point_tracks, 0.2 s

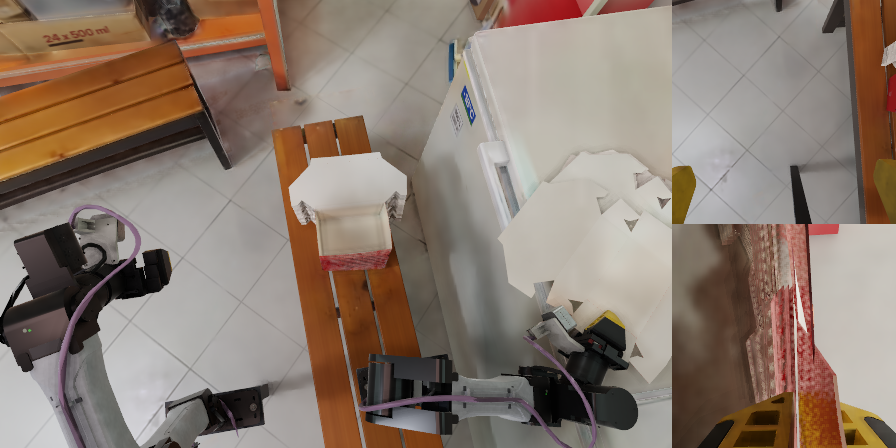R 480 165 756, 57 -75 34, 6 -37 -93, 2. L -351 71 729, -7 -18 98, 99 -15 4, 94. Camera 1222, 0 -29 -96
0: (582.5, 376.8, 0.716)
1: (604.0, 318.7, 0.767)
2: (612.3, 316.6, 0.746)
10: (95.1, 288.3, 0.611)
11: (163.1, 260.4, 0.731)
12: (95.3, 270.8, 0.726)

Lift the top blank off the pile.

0: (583.4, 375.8, 0.716)
1: (605.5, 318.1, 0.767)
2: (613.4, 316.0, 0.747)
10: (95.1, 288.4, 0.611)
11: (163.1, 260.4, 0.731)
12: (95.3, 270.8, 0.726)
